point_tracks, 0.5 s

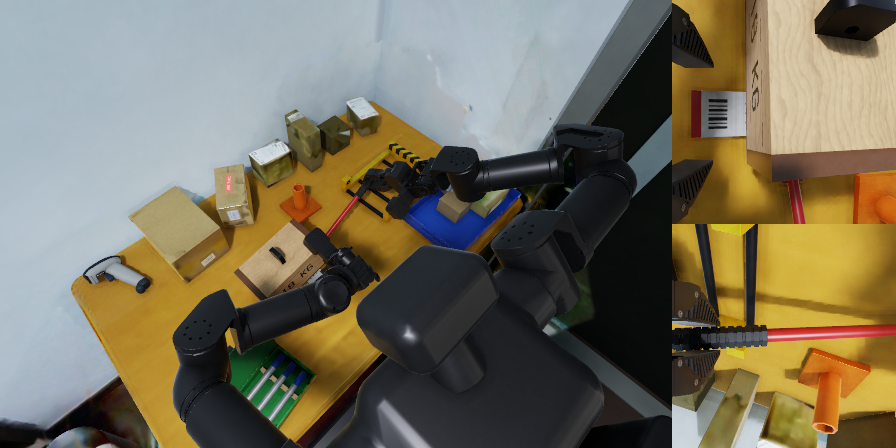R 107 -133 1152, -51 -4 86, -68 -60 -43, 23. L -29 151 1033, -27 31 91, 70 -59 40, 85. Camera 1002, 0 -56 -83
0: (395.6, 178.6, 1.049)
1: (375.0, 185.8, 1.161)
2: (366.0, 176.7, 1.143)
10: (337.3, 270.0, 0.924)
11: (338.7, 266.2, 1.055)
12: (311.9, 290.8, 1.012)

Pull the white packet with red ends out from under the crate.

0: (400.6, 183.8, 1.077)
1: (377.9, 190.2, 1.184)
2: (373.9, 186.0, 1.177)
10: (337.4, 270.0, 0.924)
11: (338.7, 266.2, 1.055)
12: (311.9, 290.8, 1.012)
